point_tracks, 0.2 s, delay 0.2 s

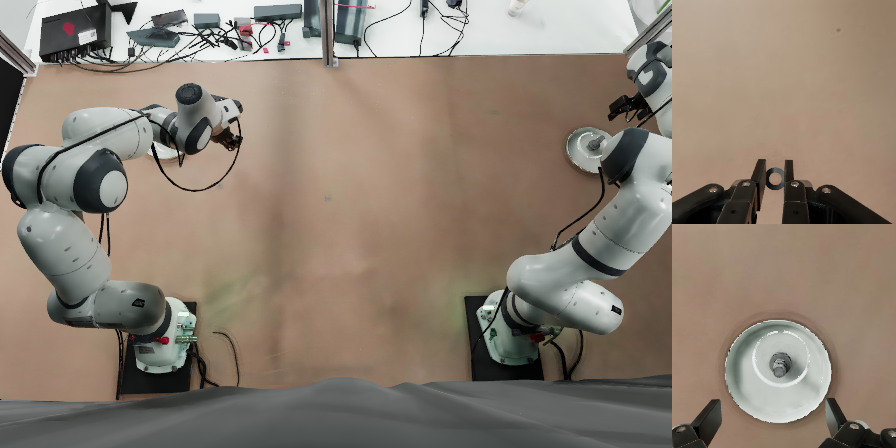R 919 -338 1301, 1 33 94, 100 -3 0, 87. L -363 -268 1394, 5 20 98, 96 25 -10, 19. Camera 1309, -1 -33 -95
0: (650.9, 94.8, 1.188)
1: (606.9, 118.8, 1.301)
2: (640.5, 117.9, 1.301)
10: (218.3, 130.8, 1.277)
11: (235.3, 147.0, 1.392)
12: (224.7, 144.4, 1.396)

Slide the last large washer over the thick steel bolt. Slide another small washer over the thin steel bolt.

0: (650.8, 94.8, 1.188)
1: (606.9, 118.8, 1.301)
2: (640.5, 117.9, 1.301)
10: (198.6, 123.4, 1.266)
11: (214.4, 138.1, 1.384)
12: (208.8, 137.1, 1.385)
